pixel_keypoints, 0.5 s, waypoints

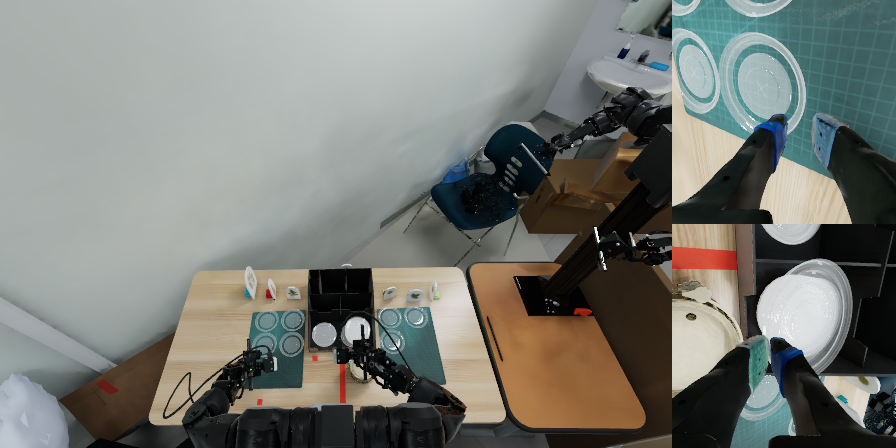R 69 418 1101, -22 16 96, -6 -99 15, 1. L -277 487 1172, 18 13 98, 8 99 -14, 17. Camera 1241, -2 -65 -76

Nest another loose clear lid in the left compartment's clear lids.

R498685566490678559490673558 L410714500425709499424689501
